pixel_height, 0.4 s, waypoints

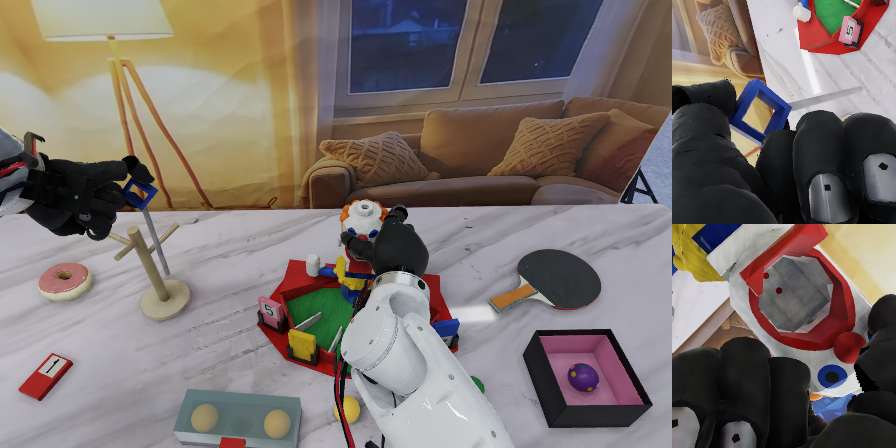R 58 511 498, -53 46 71, -82 -6 -57, 68, tips -77 -84 192, -63 -173 207, -50 -116 104, -25 -109 113, -14 -106 107. L -260 354 429, 69 38 61, -58 80 16, 32, tips -26 111 211, -7 141 206, -23 116 122, -2 109 119, 11 106 111. Camera 695, -1 69 72, 100 1 0

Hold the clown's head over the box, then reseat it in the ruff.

R373238185500500500480t500500500i500499500 L106262224492486506485t500500500i500500500
